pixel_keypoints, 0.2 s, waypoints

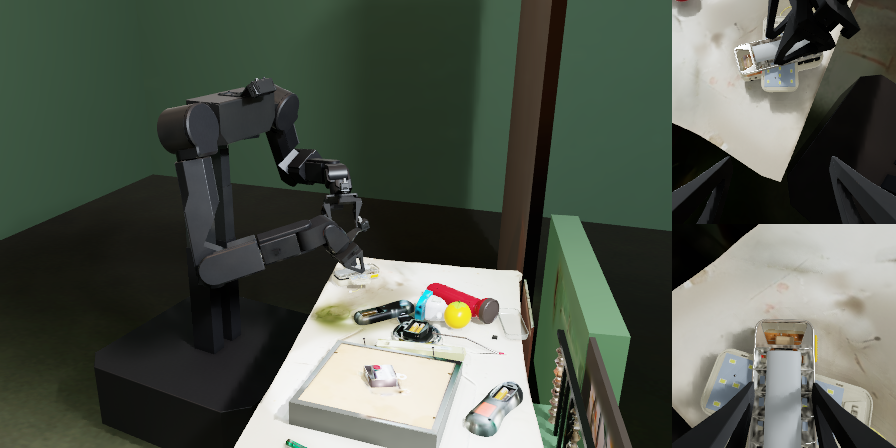R 61 122 1881, 54 65 53, 46 31 -84, 45. L 23 3 2008, 12 94 -33, -98 7 -17, 75. Base. Camera 803, 0 -94 -34

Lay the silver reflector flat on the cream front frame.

R499523500517558498526568502 L503448500491503500523500500 B500500500
